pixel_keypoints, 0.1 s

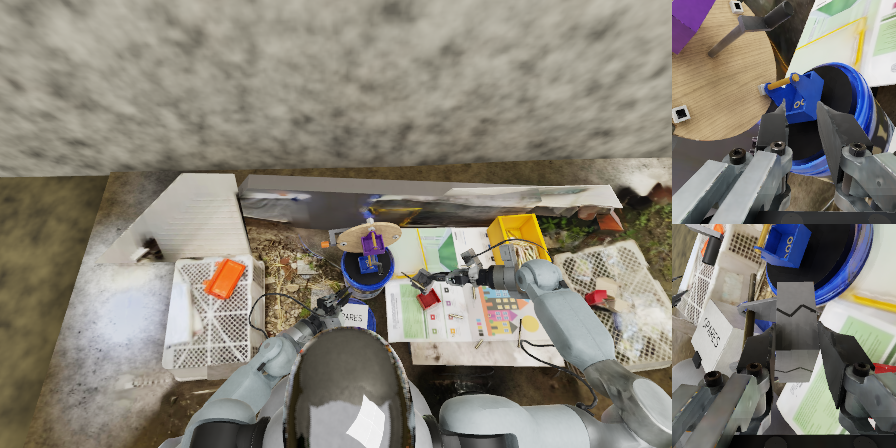R 301 163 1130, -78 8 62, 61 -10 78, 26. L 40 208 1126, 65 -49 58, 34 87 35, 19. Camera 1267, -2 -44 -90

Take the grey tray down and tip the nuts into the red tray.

R635573494595580503600574494 L497634500524608501523597502
